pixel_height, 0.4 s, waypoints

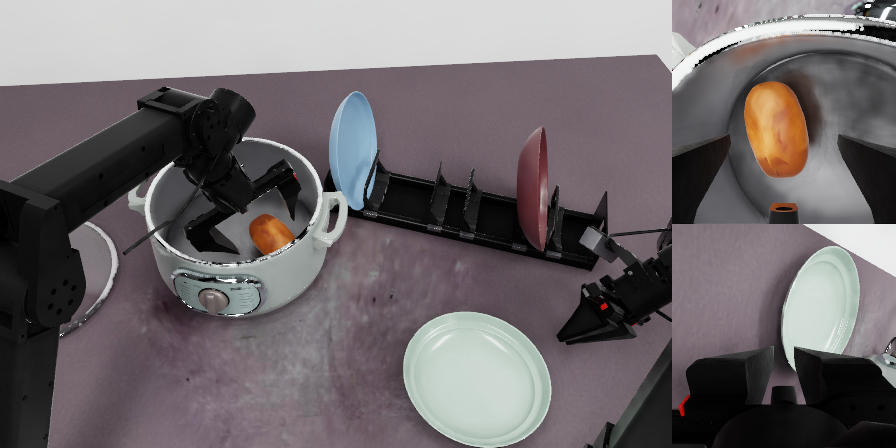R 318 683 396, -66 74 -17, -71 -68 -18, 19. L -102 662 557, 35 93 7, -84 34 -41, 93. Camera 753, 1 76 65, 100 -1 0

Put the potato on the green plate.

R570337070499500500501 L268239073500500500471
